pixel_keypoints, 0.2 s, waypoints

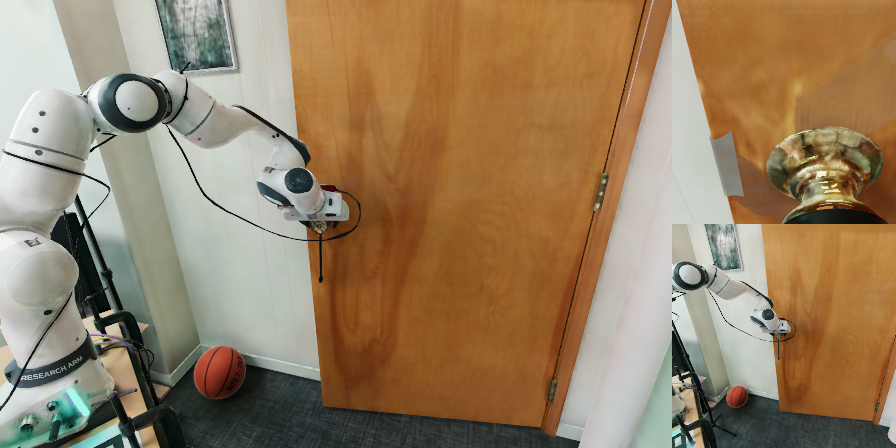R -47 2 1187, 12 34 93, 99 3 -14, 79. Camera 431, -5 -92 -39

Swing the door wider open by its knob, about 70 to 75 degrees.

R475481478468503479498503479
